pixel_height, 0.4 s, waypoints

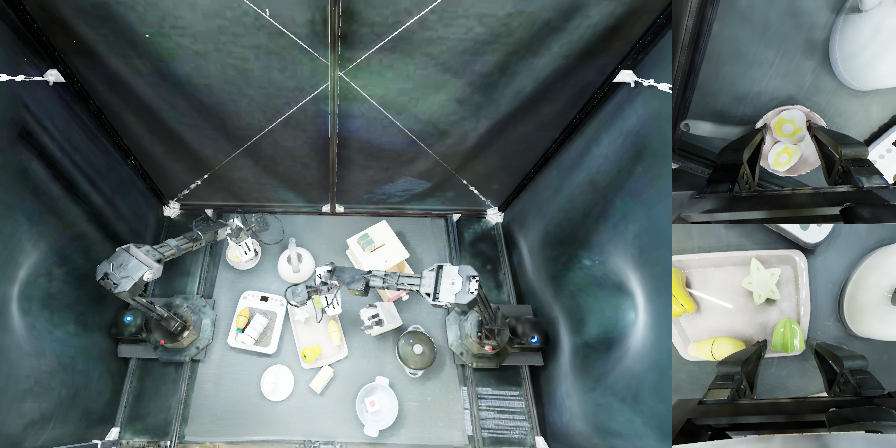R -26 1207 313, -21 98 -5, -26 0 97, 60. L -285 1209 491, 19 98 11, 51 -1 -86, 57. Camera 1237, 1 90 44, 100 -1 0

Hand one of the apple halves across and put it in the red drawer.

R325300028500501499501 L250249029500504500501
